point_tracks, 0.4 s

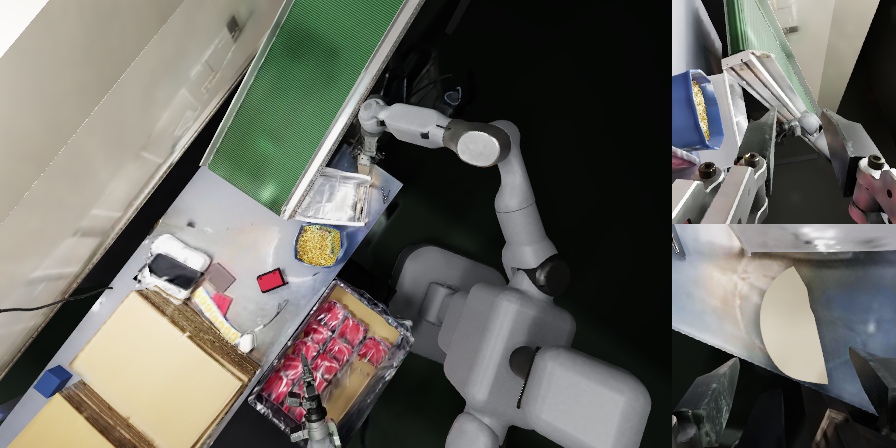R 111 -244 1284, -2 27 96, -99 -11 1, 75. L -102 414 1038, -21 -98 -1, 17 -3 -98, 30. Camera 1322, 0 -6 -100
0: (368.2, 145.5, 1.169)
1: (377.0, 162.3, 1.284)
2: (352.6, 159.6, 1.285)
10: (311.6, 393.8, 1.039)
11: (304.1, 359.4, 1.013)
12: (302.9, 353.6, 1.063)

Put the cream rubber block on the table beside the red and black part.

0: (367.9, 149.8, 1.193)
1: (375.9, 166.0, 1.308)
2: (353.3, 163.1, 1.309)
10: (311.5, 393.9, 1.039)
11: (304.0, 359.5, 1.013)
12: (302.8, 353.6, 1.063)
